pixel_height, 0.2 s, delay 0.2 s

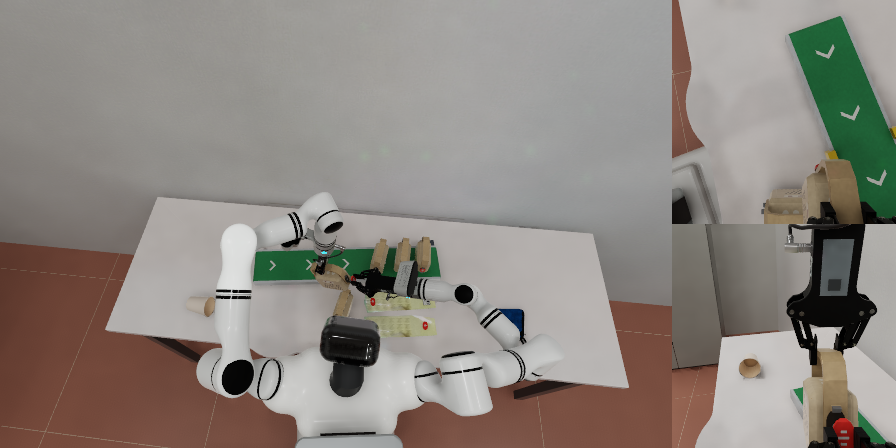R 39 1120 434, -86 41 30, 34 1 94, 17. L -60 1094 468, -8 100 3, 33 0 94, 22. Camera 1398, -2 87 49, 100 2 0

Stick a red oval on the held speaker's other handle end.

R354280275500500500493 L323267303500500500478
